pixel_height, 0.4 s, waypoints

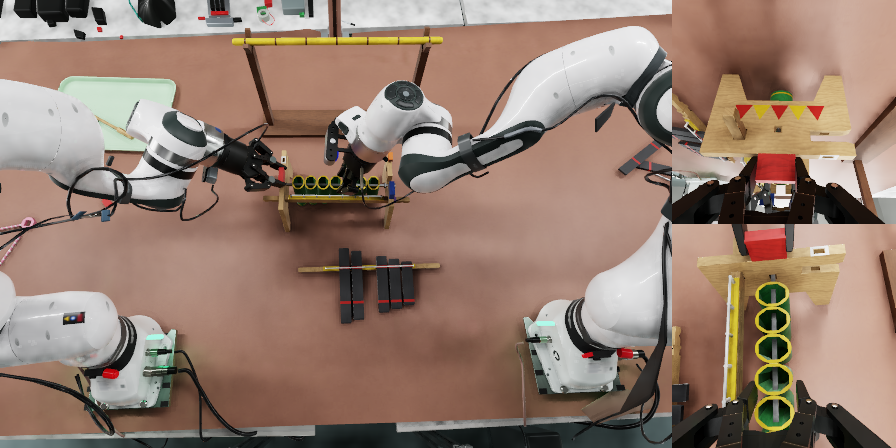R -1 927 467, -33 94 -2, 4 3 100, 45. L -155 890 468, 71 71 -1, 1 1 100, 41. Camera 1039, -2 93 36, 100 2 0

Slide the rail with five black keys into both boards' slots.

R342169193493516493501 L280176149500500500459
